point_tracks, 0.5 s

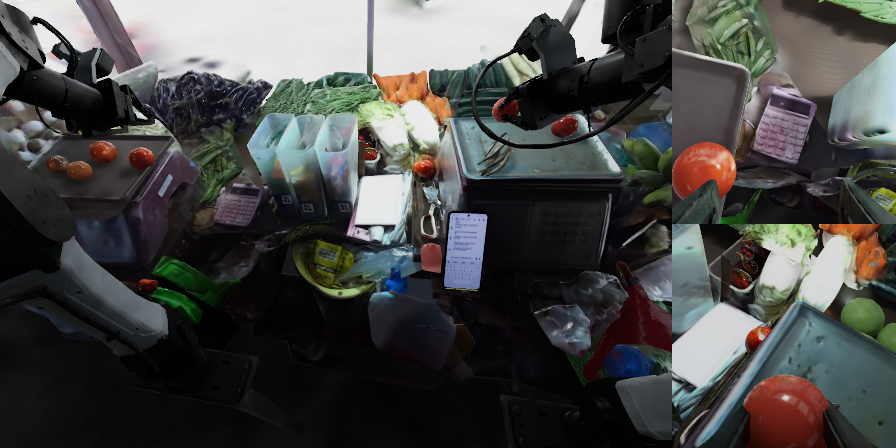R 291 -194 485, -23 -15 96, 88 -46 14, 31. L -390 -196 560, 17 -2 99, 96 -20 -17, 59. Camera 651, -7 -63 -77
0: (585.9, 86.0, 0.369)
1: (497.7, 114.0, 0.481)
2: (522.1, 101.7, 0.488)
10: (67.2, 96.9, 0.442)
11: (151.8, 117.1, 0.554)
12: (117.1, 127.8, 0.567)

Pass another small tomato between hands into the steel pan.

0: (603.7, 66.3, 0.399)
1: (534.4, 104.6, 0.521)
2: (563.8, 103.3, 0.516)
10: (44.4, 94.6, 0.490)
11: (110.6, 134.3, 0.612)
12: (66.7, 137.2, 0.594)
